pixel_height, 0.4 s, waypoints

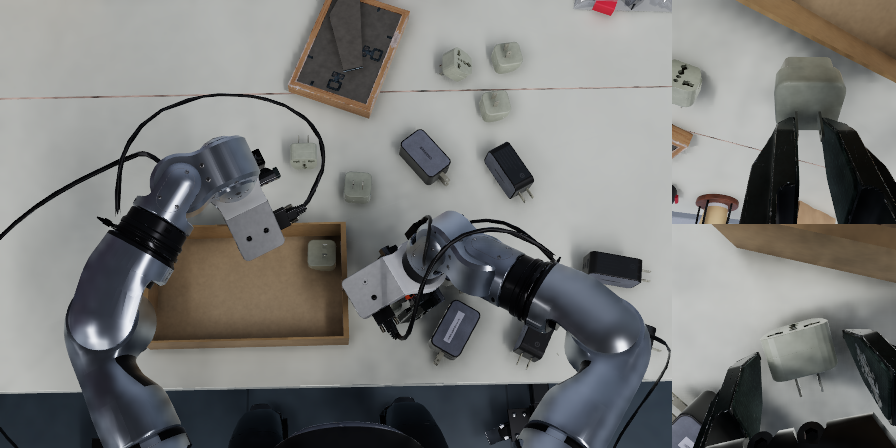R 68 895 199, -29 94 -16, -49 0 87, 53. L -128 809 309, -14 97 22, -88 -2 -47, 14. Camera 917, 0 95 31, 100 0 0

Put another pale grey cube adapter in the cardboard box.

R390298022500500500501 L199206119502446498486
